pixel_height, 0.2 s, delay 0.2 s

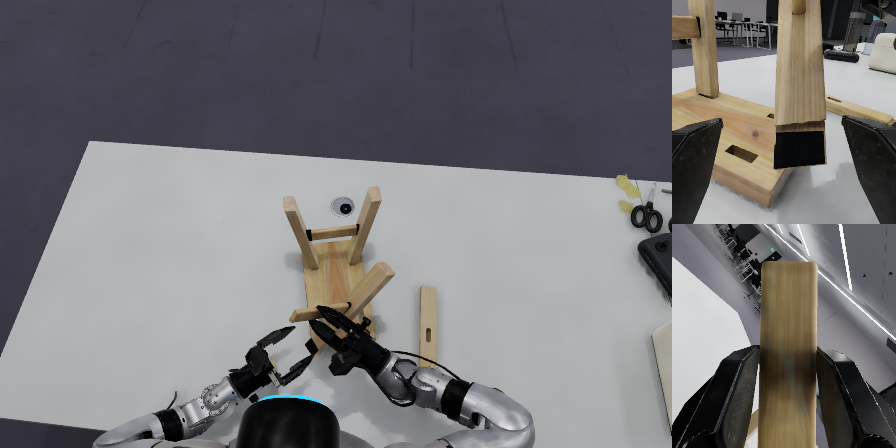R -30 836 289, -80 -21 56, 46 -81 37, 28. L -68 939 270, 82 -4 57, 57 -9 -82, 63. Camera 1043, 0 87 49, 100 0 0

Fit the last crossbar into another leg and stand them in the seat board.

R336304203516520474472 L293345093502493508501
